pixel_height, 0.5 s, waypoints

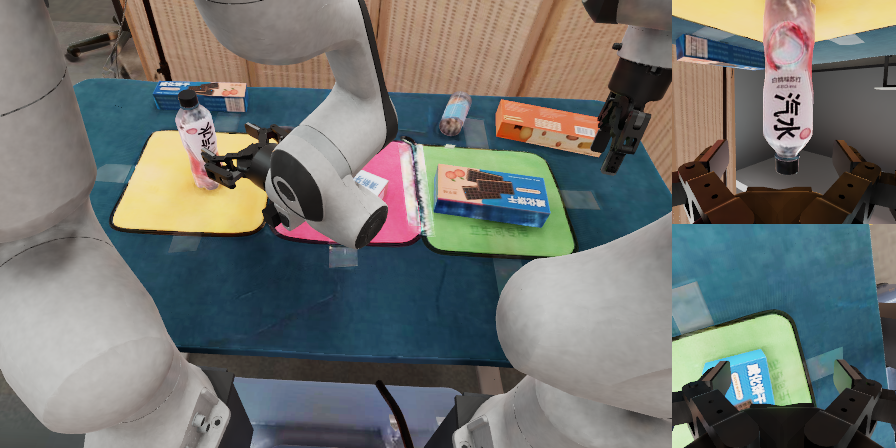R 449 485 543, -7 95 -29, -30 -30 -91, 85. L -174 505 593, -71 15 69, -69 1 -72, 85. Camera 664, 2 77 63, 100 -2 0

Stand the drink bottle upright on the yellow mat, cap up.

R603159178 L227139166499501501500
